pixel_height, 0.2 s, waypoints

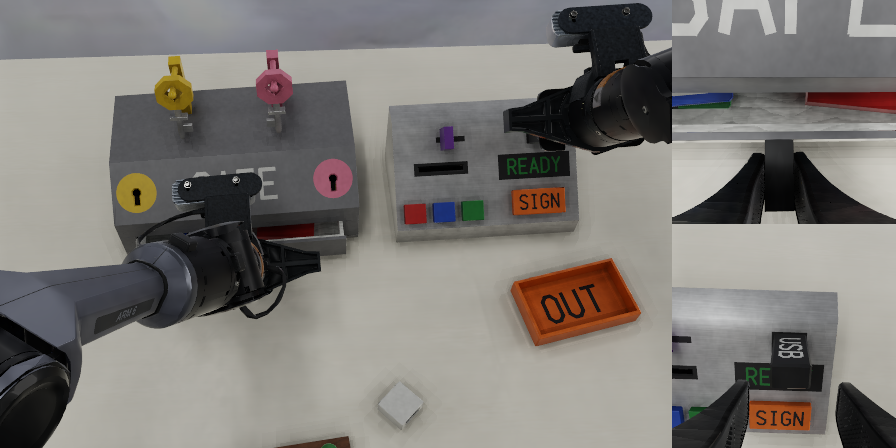R 231 571 491, -3 83 56, 100 0 6, 46. L -100 699 402, -5 87 50, 100 0 9, 14. Camera 729, 0 84 55, 100 0 0

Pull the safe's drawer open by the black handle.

R570124158500500500501 L242276030500500500486
